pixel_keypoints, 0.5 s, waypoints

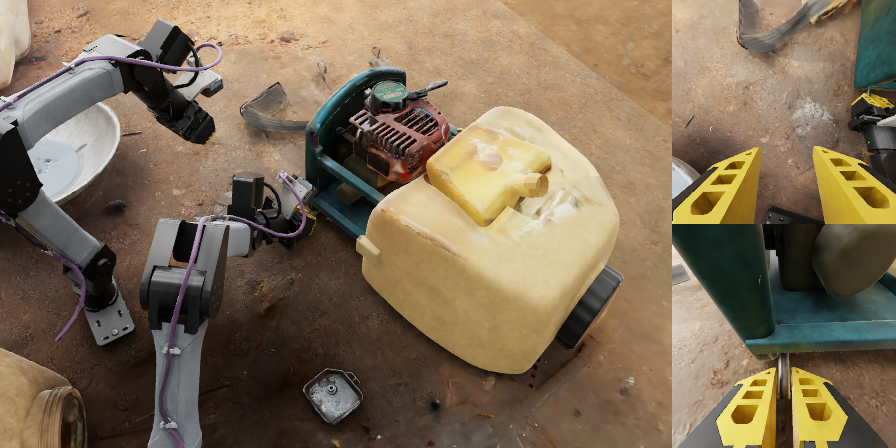R -57 -13 1203, 65 -12 75, 67 56 -49, 10. L -266 -181 1117, 25 29 92, 78 51 -37, 47. Camera 986, 0 -60 -80

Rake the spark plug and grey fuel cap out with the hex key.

R429502495466495500472503505 L328312500374371499348346501
